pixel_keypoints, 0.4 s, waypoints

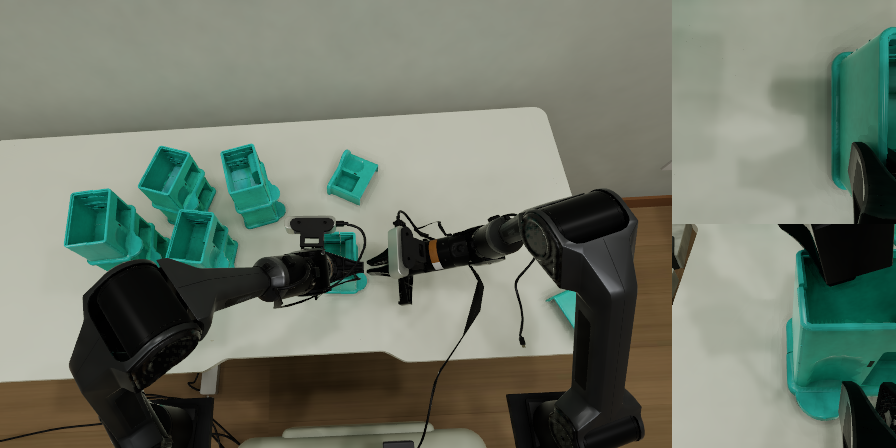R 74 85 824, -83 23 50, 0 -91 41, 12. L -29 82 818, 5 6 100, 100 -2 -5, 2. Camera 852, -4 -40 -91

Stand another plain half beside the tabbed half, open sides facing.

R590547500534578499533551502 L479567501495563500476563501
